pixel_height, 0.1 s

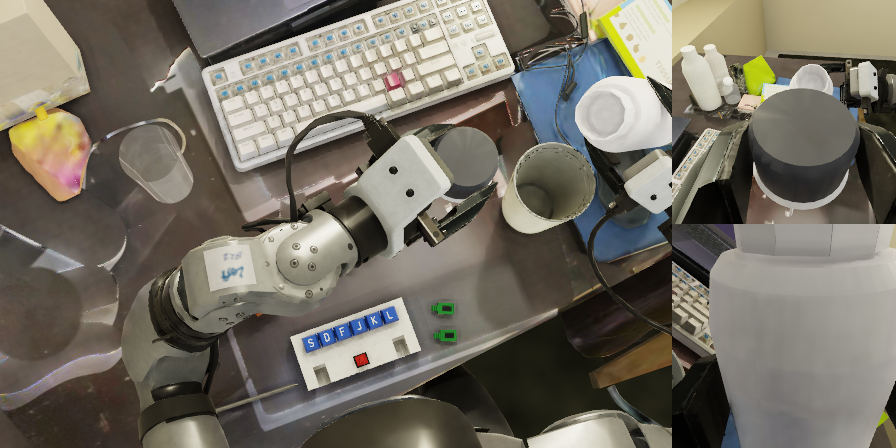R 288 803 282, -50 9 86, 66 -61 45, 72. L 105 657 188, 78 28 56, 58 0 -82, 53. Camera 984, 0 98 20, 100 0 0

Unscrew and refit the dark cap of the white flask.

R634109199519500485488 L465161326500500500477
